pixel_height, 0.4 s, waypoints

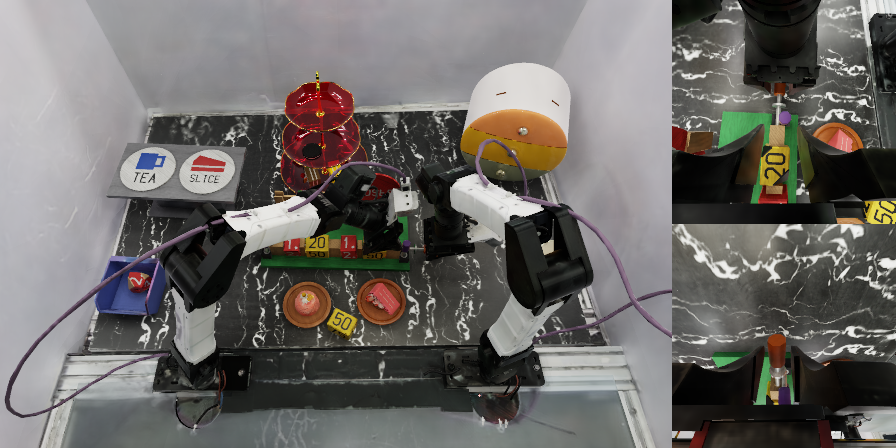R 205 895 454, 19 98 -3, -4 -2 -100, 34. L 120 833 453, 85 52 -2, 0 -5 -100, 40. Camera 940, -2 86 51, 100 2 0

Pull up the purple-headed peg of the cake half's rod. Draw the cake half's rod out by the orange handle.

R432249045501500500501 L399234133504503496501
